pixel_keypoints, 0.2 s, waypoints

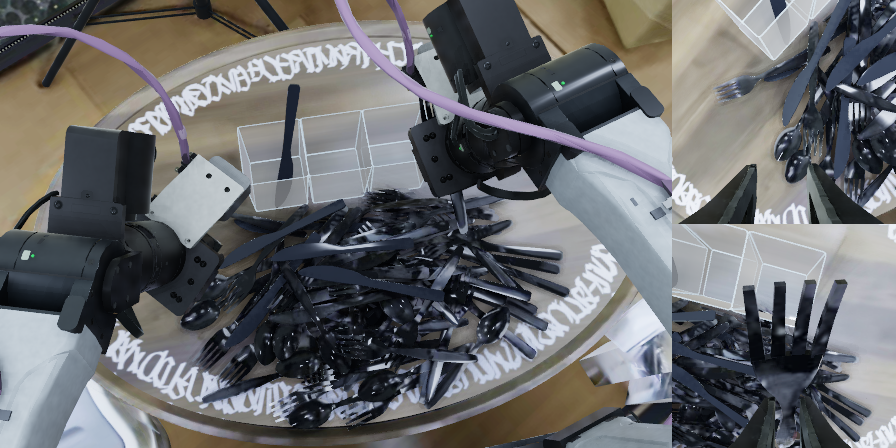R 111 -69 661, -11 2 99, 92 -39 11, 12. L -140 20 661, 18 -6 98, 80 59 -12, 25. Camera 805, 0 -33 -95

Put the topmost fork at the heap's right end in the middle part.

R617343476567338477586328474 L284568479367594477335538485
